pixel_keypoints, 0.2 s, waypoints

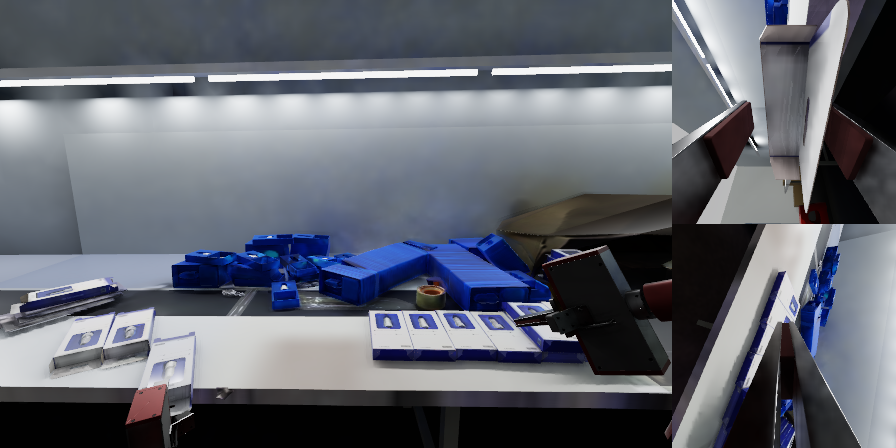R 313 160 529, -50 37 78, -30 -92 24, 0. L -316 323 583, -37 -16 91, 2 98 18, 53. Base. Camera 432, -1 -98 -18

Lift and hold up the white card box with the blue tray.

R773627499692654500686636500 L318839508331789507326732506 B500500500
